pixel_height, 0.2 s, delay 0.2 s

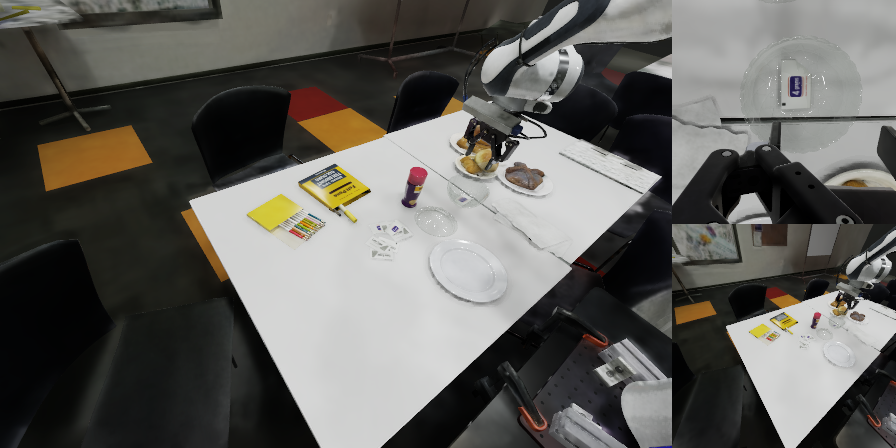R 443 468 738, -3 100 3, -54 -4 84, 70. Camera 611, 5 72 70, 100 -7 0

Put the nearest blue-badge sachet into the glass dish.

R482160153497502496499
